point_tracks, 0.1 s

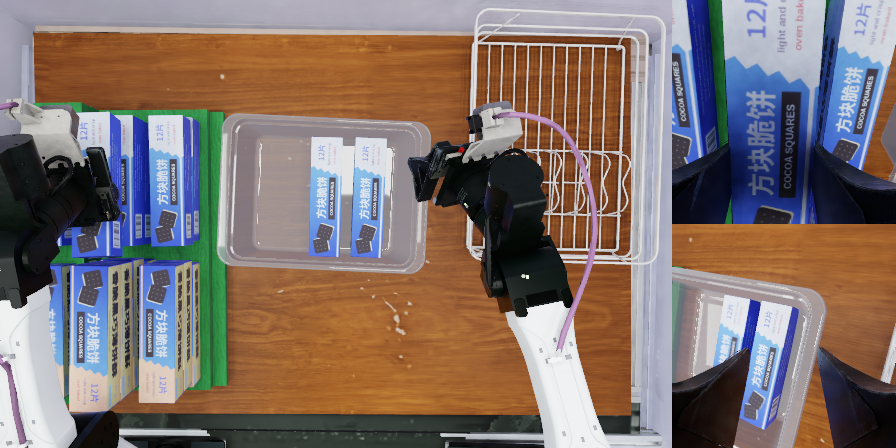R 141 -98 773, -37 -73 58, 92 -20 34, 55. L -351 -48 761, -6 -47 88, 100 -6 4, 51. Camera 971, 0 2 -100
0: (473.8, 216.0, 0.704)
1: (409.1, 161.8, 0.761)
2: (452.8, 153.9, 0.786)
10: (61.8, 230.7, 0.655)
11: (119.4, 189.4, 0.762)
12: (69.6, 192.3, 0.759)

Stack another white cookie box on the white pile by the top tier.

0: (476.4, 205.8, 0.711)
1: (416.9, 155.9, 0.782)
2: (459.8, 156.7, 0.809)
10: (58.1, 229.1, 0.657)
11: (105.9, 187.9, 0.762)
12: (84.3, 188.3, 0.761)
